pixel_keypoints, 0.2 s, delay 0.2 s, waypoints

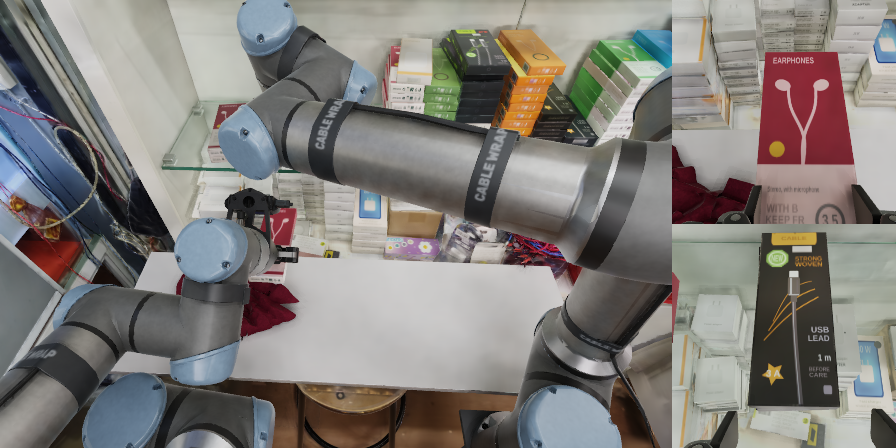R -80 -200 758, 3 17 98, 100 1 -3, 88. L -131 62 719, 5 11 99, 100 4 -5, 62. Camera 773, -2 -66 -75

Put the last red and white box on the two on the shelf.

R454313475438356479489357478 L401525473433532479411531477
